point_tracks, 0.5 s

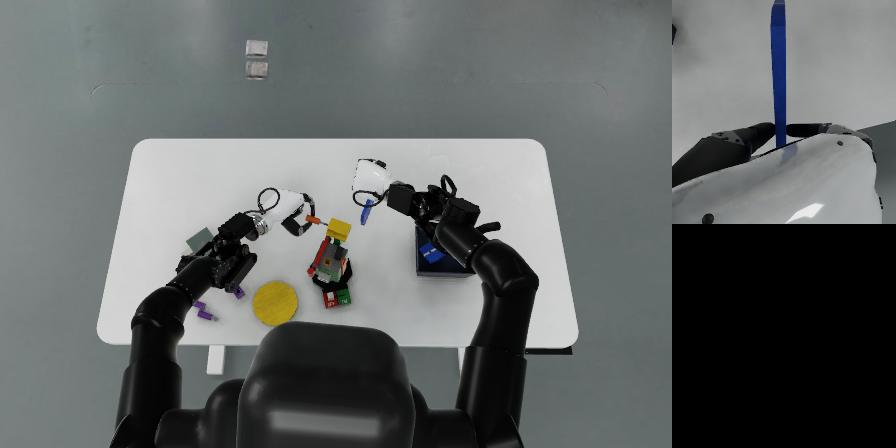R 93 -90 1202, 14 6 99, -92 -36 15, 7, tips -20 121 199, -21 156 219, -32 110 174, -53 115 167, -72 125 156. L -60 -12 1229, 74 36 57, 30 -93 20, 13, tips 30 117 189, 33 168 199, 39 126 149, 60 131 142, 82 135 135. Camera 1221, -2 -40 -92
0: (370.5, 179.8, 1.083)
1: (379.0, 189.0, 1.200)
2: (369.0, 185.3, 1.204)
3: (-0.020, 0.121, 0.199)
4: (-0.021, 0.156, 0.219)
5: (-0.032, 0.110, 0.174)
6: (-0.053, 0.115, 0.167)
7: (-0.072, 0.125, 0.156)
10: (273.2, 200.9, 1.161)
11: (314.1, 213.2, 1.233)
12: (310.0, 225.5, 1.226)
13: (0.030, 0.117, 0.189)
14: (0.033, 0.168, 0.199)
15: (0.039, 0.126, 0.149)
16: (0.060, 0.131, 0.142)
17: (0.082, 0.135, 0.135)

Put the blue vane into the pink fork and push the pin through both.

0: (360.2, 176.1, 1.095)
1: (369.3, 183.9, 1.212)
2: (361.7, 181.3, 1.215)
3: (-0.020, 0.120, 0.199)
10: (273.3, 200.9, 1.161)
11: (313.4, 215.7, 1.231)
12: (310.9, 223.1, 1.227)
